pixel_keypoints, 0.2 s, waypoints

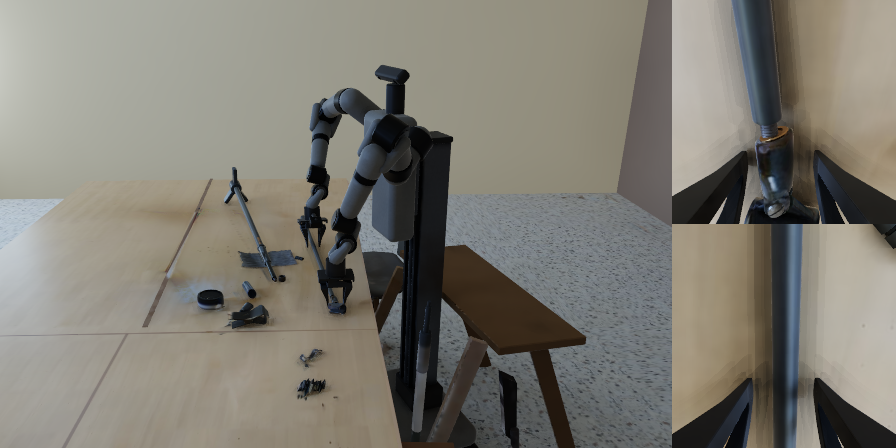R -81 72 2189, 3 99 14, -98 6 -17, 39. L 0 227 1772, 0 94 35, 100 -4 9, 43. Camera 833, 0 -94 -34

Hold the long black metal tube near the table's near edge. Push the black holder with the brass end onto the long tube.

R476474497487523497467525497 L499553497510608497486610496
